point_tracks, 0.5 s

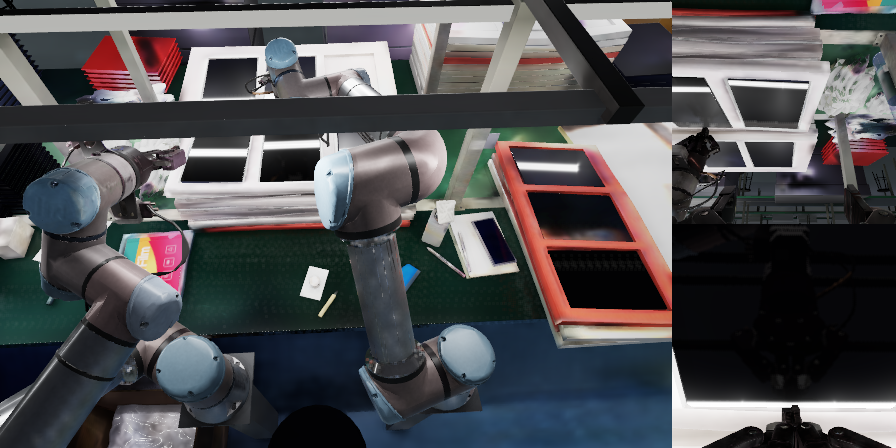R -137 -325 1176, -3 24 97, -100 4 -4, 0. L -364 -146 756, -5 -40 92, -100 3 -4, 87. Camera 972, 1 -56 -83
0: (288.7, 98.6, 1.060)
1: (295.6, 120.0, 1.177)
2: (289.2, 120.2, 1.176)
10: (127.4, 167.1, 0.646)
11: (127.7, 152.2, 0.754)
12: (181.9, 150.8, 0.758)

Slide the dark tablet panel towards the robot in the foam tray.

0: (288.2, 104.4, 1.040)
1: (295.3, 125.6, 1.157)
2: (288.8, 125.8, 1.156)
